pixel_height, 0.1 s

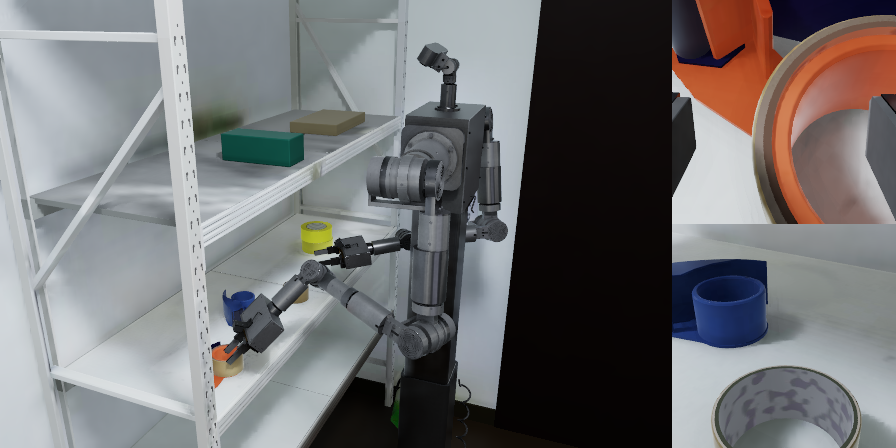R -53 761 1762, -98 13 -14, -14 0 99, 80. L -271 833 1309, -70 69 -20, -29 -1 96, 43. Camera 900, 0 34 94, 100 0 0

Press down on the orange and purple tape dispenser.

R320258139500500500500 L230356061500500500501
